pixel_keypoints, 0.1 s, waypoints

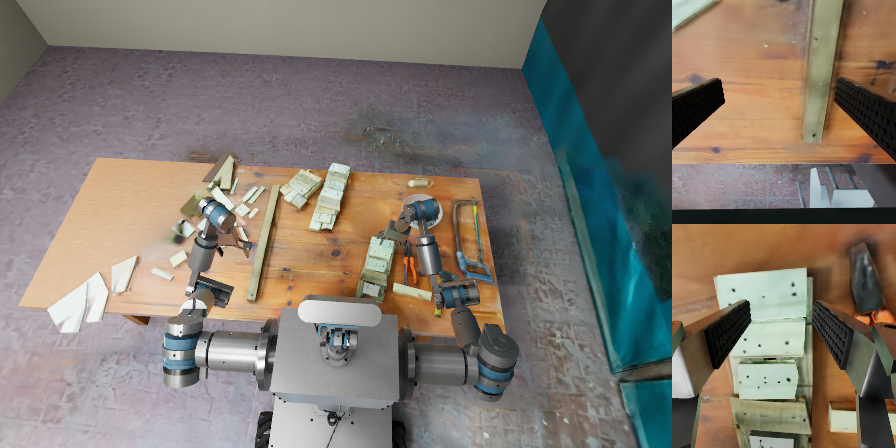R 219 87 1484, -5 35 94, 95 32 -6, 56. L -390 122 1375, -1 50 87, 100 5 -2, 93. Camera 1385, 1 -51 -86

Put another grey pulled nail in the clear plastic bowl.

R544546472529556473549568467 L393525500415547500386545500
